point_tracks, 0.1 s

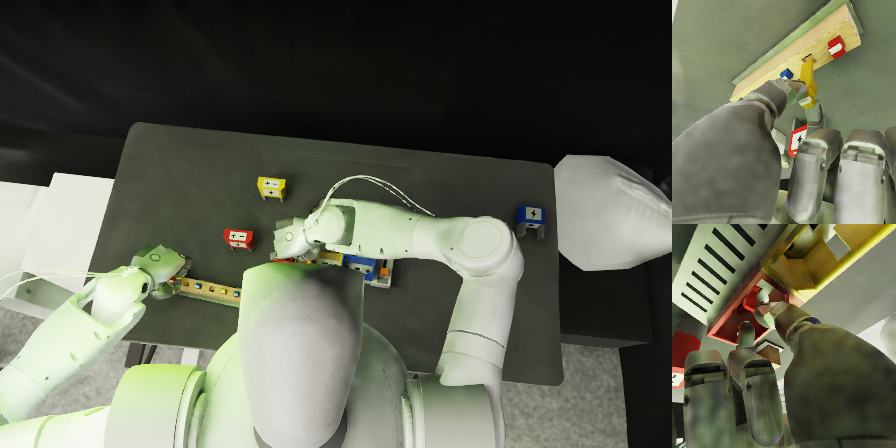R -109 78 1171, -9 28 96, 97 25 2, 10, tips -46 -82 194, -44 -97 193, -29 -73 101, -9 -77 96, 10 -85 87. L -361 126 1125, -1 34 94, 17 -93 34, 9, tips -40 88 190, -41 104 191, -23 80 98, -2 81 92, 15 86 84. Camera 1199, 1 -35 -94
0: (291.1, 244.3, 1.056)
1: (285.2, 254.6, 1.170)
2: (297.1, 257.6, 1.171)
3: (-0.046, -0.082, 0.194)
4: (-0.044, -0.097, 0.193)
5: (-0.029, -0.073, 0.101)
6: (-0.009, -0.077, 0.096)
7: (0.010, -0.085, 0.087)
10: (165.2, 264.8, 1.012)
11: (183.3, 272.2, 1.130)
12: (179.9, 284.0, 1.120)
13: (-0.040, 0.088, 0.190)
14: (-0.041, 0.104, 0.191)
15: (-0.023, 0.080, 0.098)
16: (-0.002, 0.081, 0.092)
17: (0.015, 0.086, 0.084)

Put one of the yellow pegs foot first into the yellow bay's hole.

0: (290.5, 242.5, 1.043)
1: (284.4, 253.0, 1.157)
2: (296.9, 256.2, 1.158)
10: (158.7, 261.8, 0.992)
11: (178.3, 271.0, 1.108)
12: (175.8, 279.4, 1.102)
13: (-0.040, 0.088, 0.191)
